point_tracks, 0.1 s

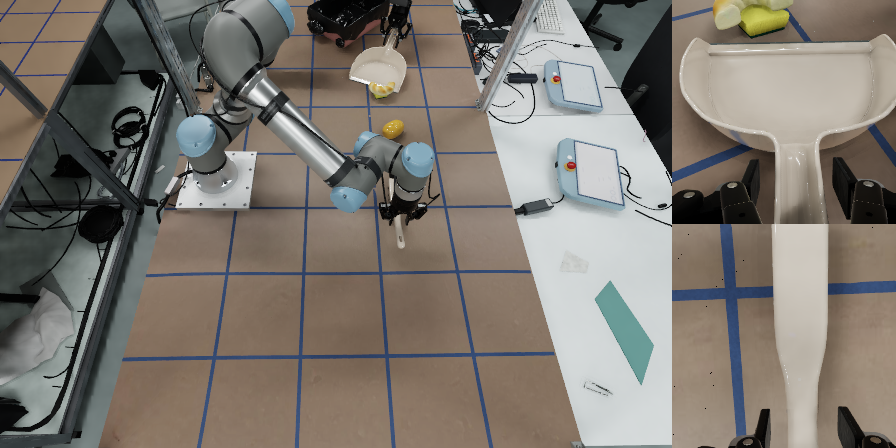R 196 -8 1070, 1 48 88, 100 1 -1, 49. L 237 -783 1490, -25 88 39, -92 -35 19, 53. Camera 1007, -1 -48 -88
0: (405.0, 200.8, 0.965)
1: (387.5, 221.3, 1.071)
2: (409.6, 221.5, 1.070)
10: (399.5, 13.4, 1.442)
11: (382.6, 42.3, 1.496)
12: (398.4, 46.5, 1.483)

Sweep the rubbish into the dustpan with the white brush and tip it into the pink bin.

0: (404.4, 201.6, 0.971)
1: (386.9, 221.9, 1.076)
2: (408.9, 222.1, 1.076)
10: (399.4, 14.1, 1.445)
11: (382.5, 42.9, 1.499)
12: (398.4, 47.2, 1.485)
